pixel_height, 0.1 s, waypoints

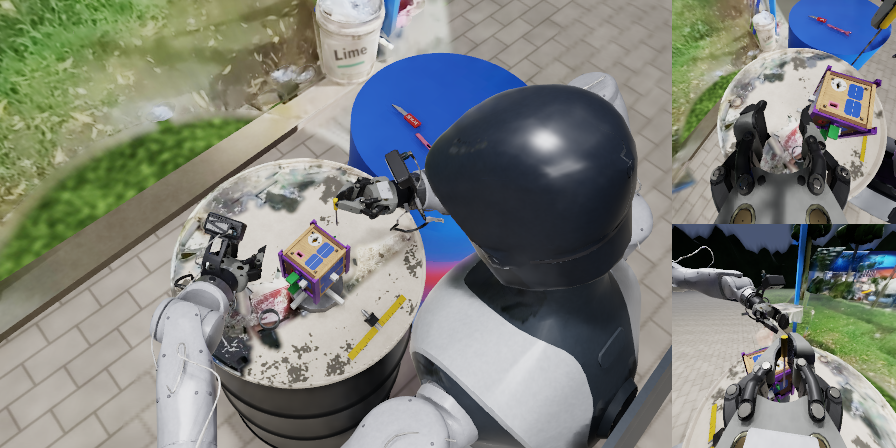R 9 921 608, -92 -23 -30, -31 -2 95, 8. L -165 978 538, 28 45 85, 95 1 -32, 42. Camera 1192, 0 86 52, 100 0 0

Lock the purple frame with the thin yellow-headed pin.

R336213258497499501492 L251247215500500499501
